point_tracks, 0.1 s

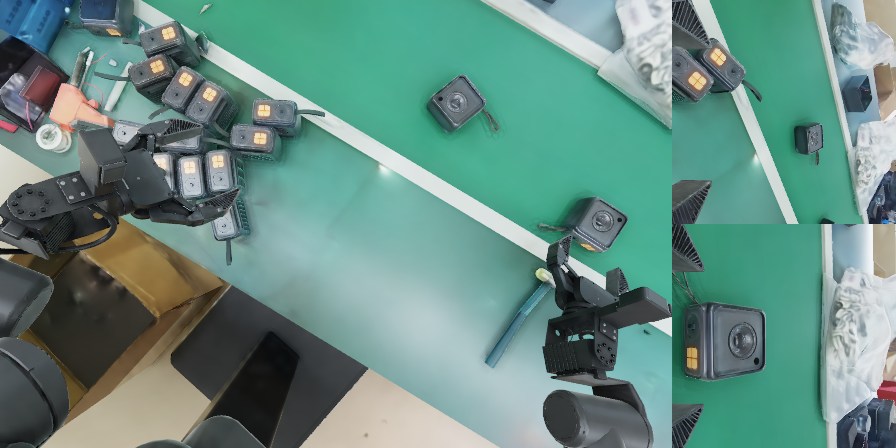R 510 50 681, 48 -68 55, 82 57 -2, 108. L -164 -103 531, 70 -40 59, 52 85 -4, 108. Camera 749, -1 -2 -100
0: (588.2, 297.4, 0.615)
1: (565.8, 230.8, 0.682)
2: (620.2, 267.4, 0.679)
10: (151.1, 183.0, 0.461)
11: (251.2, 192.5, 0.529)
12: (209.2, 122.8, 0.534)

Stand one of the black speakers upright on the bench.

0: (589.5, 290.7, 0.621)
1: (566.3, 225.7, 0.690)
2: (620.5, 261.3, 0.686)
